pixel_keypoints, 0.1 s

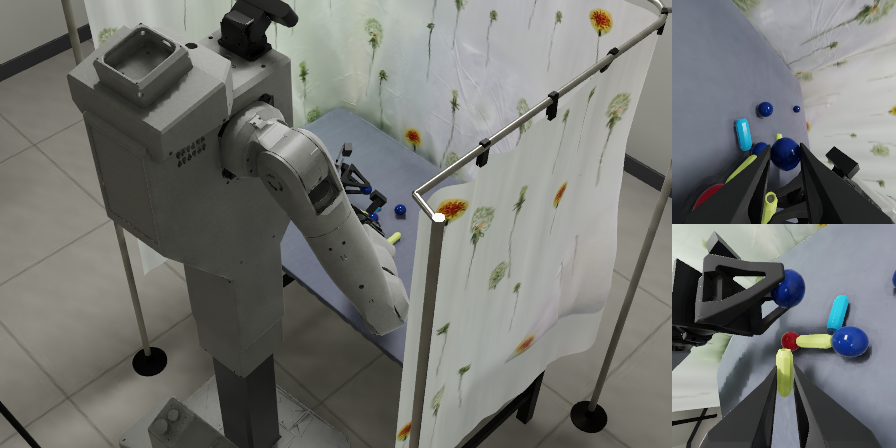R 38 -28 2718, -23 -30 93, 73 57 37, 18. L 80 -104 2743, 92 40 2, 18 -37 -91, 33. Base. Head 0 57. Camera 1989, 0 -70 -72

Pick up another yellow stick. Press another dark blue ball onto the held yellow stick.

R525503501512481502517487500 L491427498530448500528456495 B500500500
